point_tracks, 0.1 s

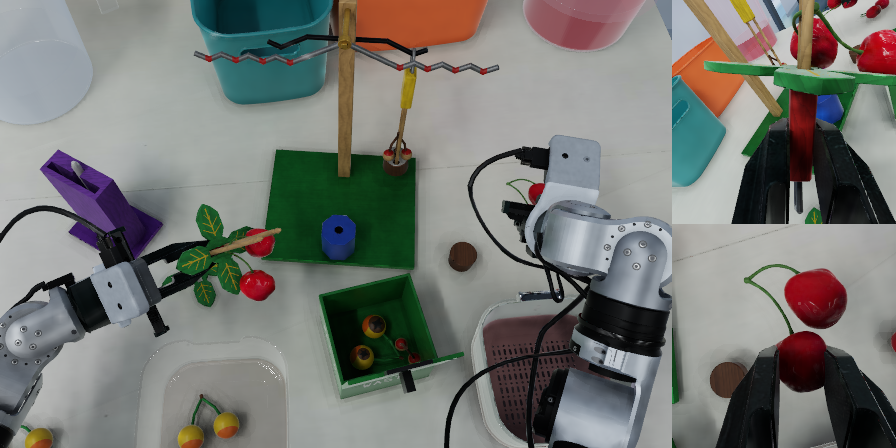R 221 -5 660, 9 -12 99, 98 18 -7, 21. L -129 29 596, 85 -39 35, 39 92 8, 12. Camera 682, 0 -45 -89
0: (565.7, 234.4, 0.542)
1: (515.8, 216.2, 0.662)
2: (553.2, 222.7, 0.659)
10: (89.0, 305.5, 0.554)
11: (214.4, 267.3, 0.597)
12: (201.6, 238.5, 0.594)

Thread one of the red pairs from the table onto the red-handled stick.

0: (569.6, 240.8, 0.527)
1: (503.5, 220.5, 0.644)
2: (537.4, 220.5, 0.646)
10: (89.0, 305.5, 0.554)
11: (212.0, 262.0, 0.597)
12: (203.9, 243.8, 0.595)
